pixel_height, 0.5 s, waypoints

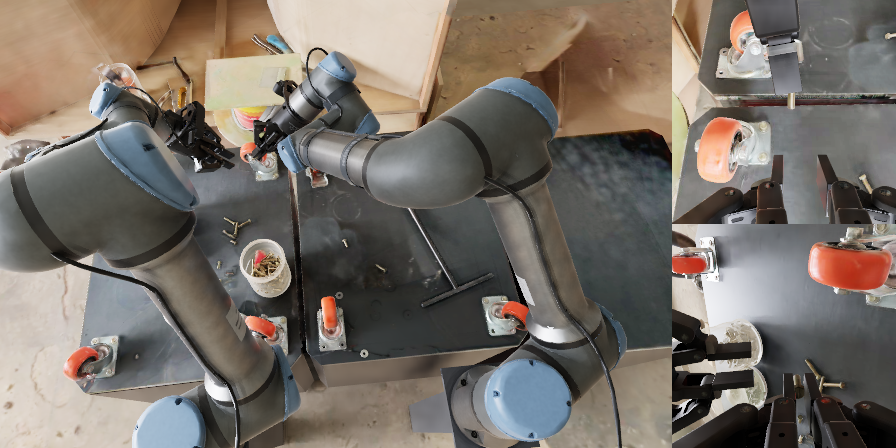R -211 905 628, -68 70 -22, 70 71 6, 9. L -286 910 611, 61 79 6, 10 0 -100, 25. Camera 1074, -2 90 43, 100 2 0

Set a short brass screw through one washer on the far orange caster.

R260151174500500500491 L228160164500500500501
